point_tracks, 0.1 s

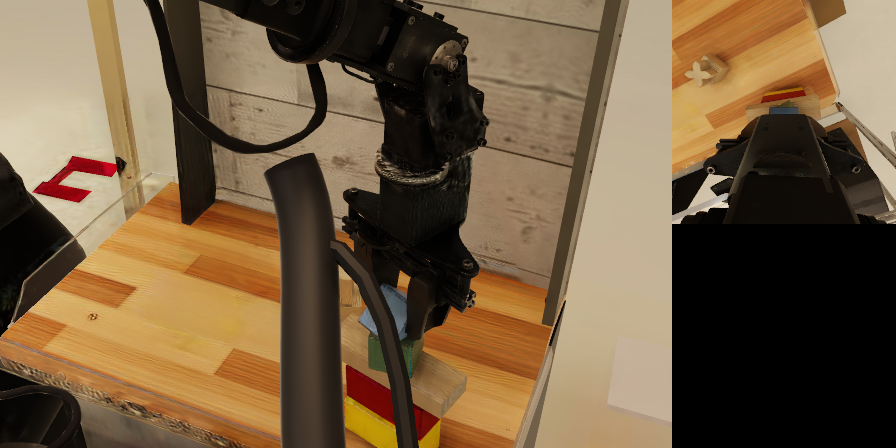R 39 45 497, -1 81 59, 65 45 -61, 29. Camera 453, 0 -81 -59
0: (413.0, 123.4, 0.426)
1: (373.0, 280.1, 0.512)
2: (430.4, 321.8, 0.482)

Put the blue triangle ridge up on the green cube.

0: (413.0, 123.4, 0.426)
1: (364.9, 274.2, 0.516)
2: (439.8, 328.6, 0.478)
